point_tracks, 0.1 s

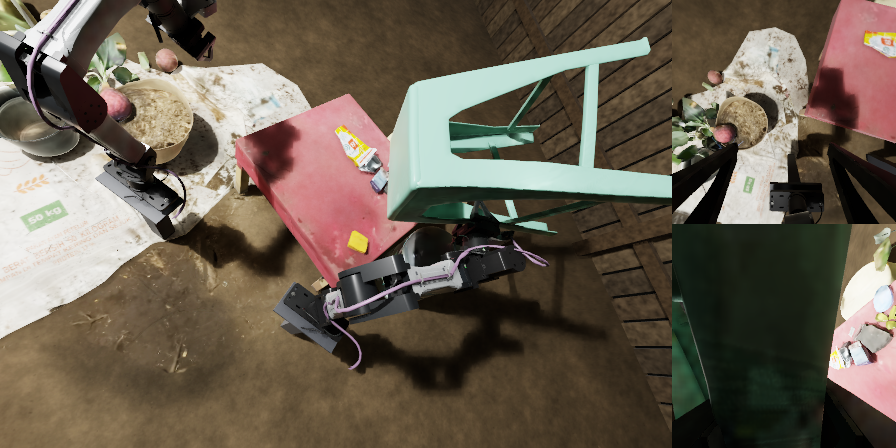R 357 -40 762, 17 -87 47, -21 43 88, 45. L -351 -440 718, -4 -3 100, 79 61 5, 90. Camera 1264, 32 -36 -88
0: (475.9, 250.7, 0.705)
1: (481.4, 202.5, 0.733)
2: (465.9, 214.5, 0.790)
10: (166.7, 9.8, 0.598)
11: (211.0, 58.5, 0.721)
12: (174.5, 29.8, 0.715)

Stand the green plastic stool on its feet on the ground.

0: (477.9, 263.3, 0.686)
1: (476.8, 217.0, 0.732)
2: (471.6, 220.4, 0.749)
